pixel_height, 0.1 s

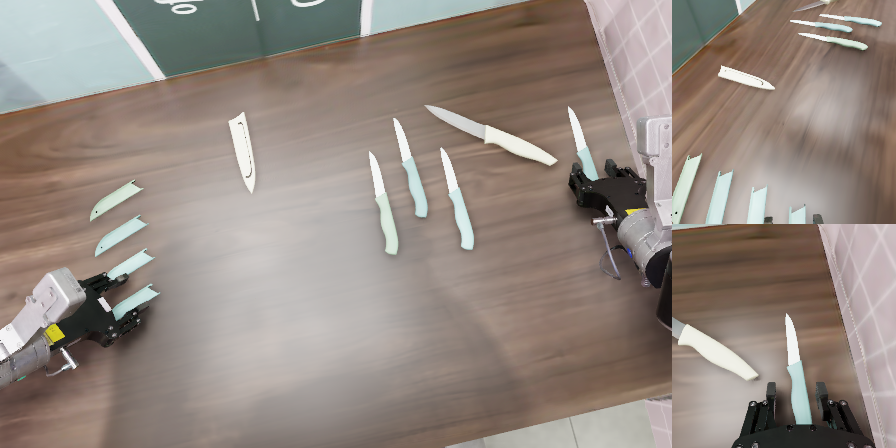R 354 915 218, -8 73 68, 99 1 11, 39. L -276 912 49, 55 71 43, 62 0 -78, 39. Camera 951, 0 99 16, 100 0 0

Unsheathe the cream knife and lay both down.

R586162051496473498501 L151274053501475499501
